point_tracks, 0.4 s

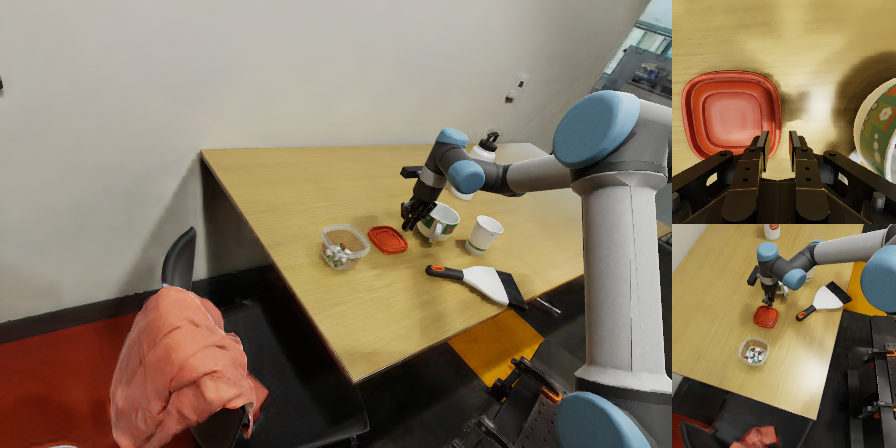R 220 2 1186, -29 78 55, 81 -11 58, 19. Camera 661, 29 -78 -56
0: (426.3, 191.5, 1.120)
1: (404.9, 225.4, 1.175)
2: (414.2, 223.9, 1.197)

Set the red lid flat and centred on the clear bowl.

0: (419.9, 198.1, 1.140)
1: (399.3, 231.2, 1.195)
2: (408.4, 229.7, 1.218)
